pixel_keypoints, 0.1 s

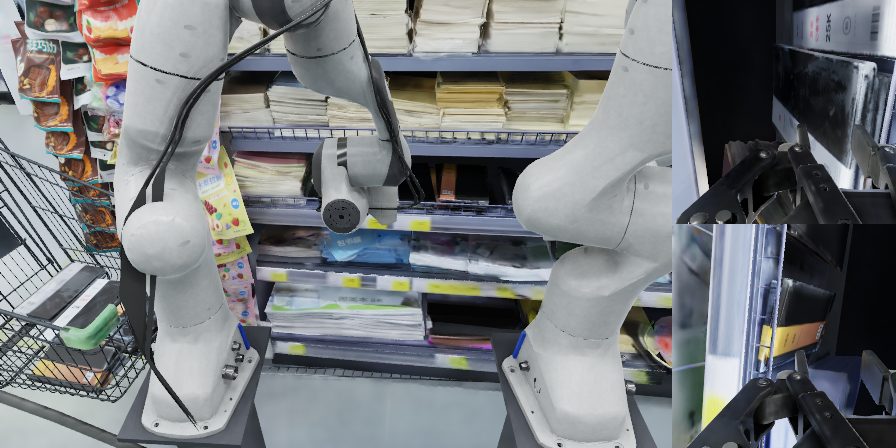R 484 -77 1068, -6 -13 99, -8 -99 -13, 44. L 53 -99 1185, 13 -25 96, 0 97 25, 36. Camera 700, -5 -81 -59

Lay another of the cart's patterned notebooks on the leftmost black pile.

R743454500713472500712426500 L515455493519456493518427495
